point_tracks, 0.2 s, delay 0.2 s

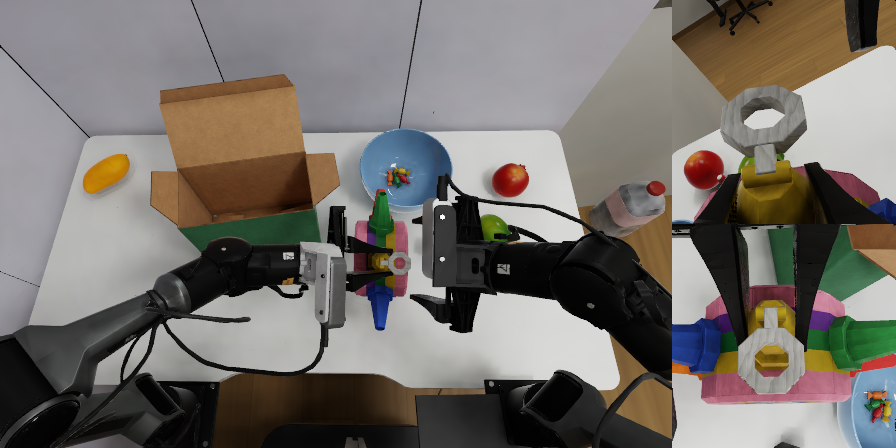R 117 48 562, -54 0 84, 6 -100 4, 99. L 70 56 614, 96 0 27, 0 100 0, 28. Camera 862, -4 -41 -91
0: (498.7, 267.0, 0.461)
1: (419.8, 303.2, 0.560)
2: (424.1, 216.2, 0.565)
10: (303.8, 263.6, 0.582)
11: (383.2, 278.0, 0.614)
12: (383.2, 245.7, 0.614)

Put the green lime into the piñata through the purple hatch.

0: (514.6, 254.8, 0.493)
1: (440.5, 290.2, 0.596)
2: (456.1, 210.0, 0.608)
10: (303.8, 263.6, 0.582)
11: (383.2, 268.5, 0.614)
12: (383.2, 255.1, 0.614)
